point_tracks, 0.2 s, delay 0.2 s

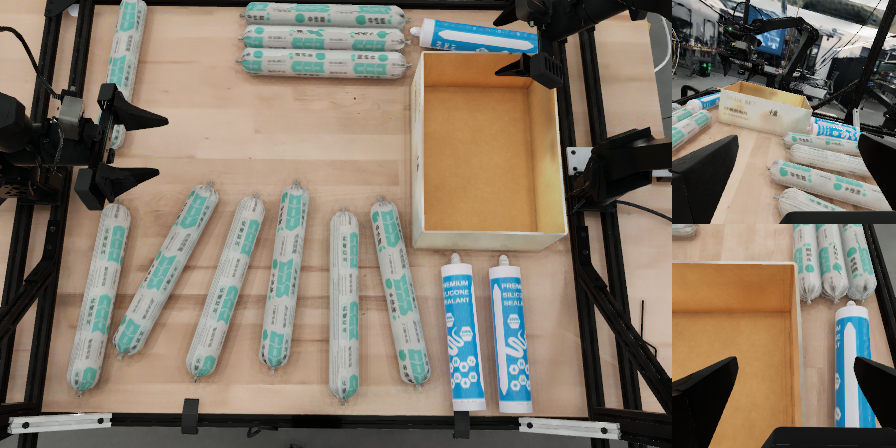R 255 -274 873, -64 16 75, 4 -97 24, 80. L -246 -107 774, 100 0 1, 0 88 -48, 80. Camera 915, 1 -25 -97
0: (574.9, 12.0, 0.783)
1: (501.9, 75.8, 0.861)
2: (499.9, 18.2, 0.886)
10: (68.8, 145.8, 0.773)
11: (151.1, 176.1, 0.750)
12: (161.8, 116.9, 0.798)

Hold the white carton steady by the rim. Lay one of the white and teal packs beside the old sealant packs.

0: (574.9, 12.0, 0.783)
1: (501.8, 75.9, 0.861)
2: (499.8, 18.3, 0.886)
10: (69.4, 146.9, 0.767)
11: (155.1, 186.9, 0.762)
12: (164.8, 122.5, 0.797)
